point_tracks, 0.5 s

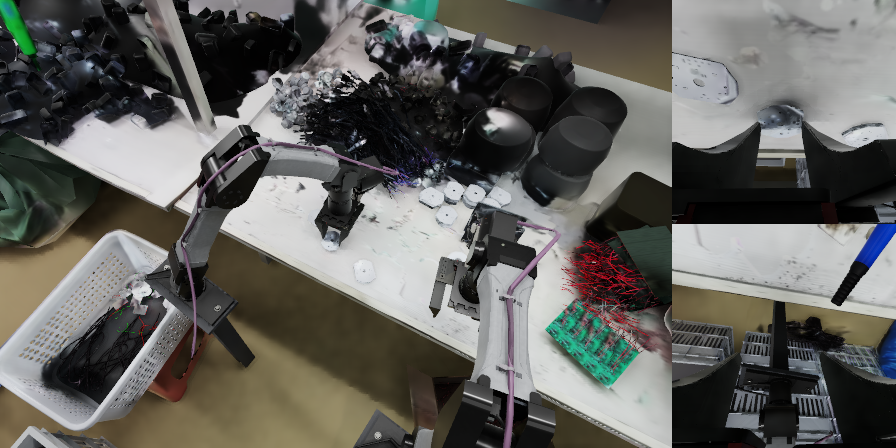R 242 184 776, 4 42 91, 95 27 -17, 86. L -7 33 1024, -1 54 84, 90 37 -23, 44. Camera 908, 0 -53 -85
0: (475.6, 302.9, 0.667)
1: (432.0, 308.7, 0.785)
2: (485.7, 325.6, 0.767)
10: (333.6, 210.3, 0.923)
11: (344.3, 241.2, 1.016)
12: (322.2, 231.8, 1.031)

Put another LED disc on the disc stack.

0: (475.5, 302.8, 0.667)
1: (431.9, 308.6, 0.785)
2: (485.8, 325.5, 0.767)
10: (352.2, 210.8, 0.856)
11: (361.8, 239.3, 0.956)
12: (340.0, 237.4, 0.959)
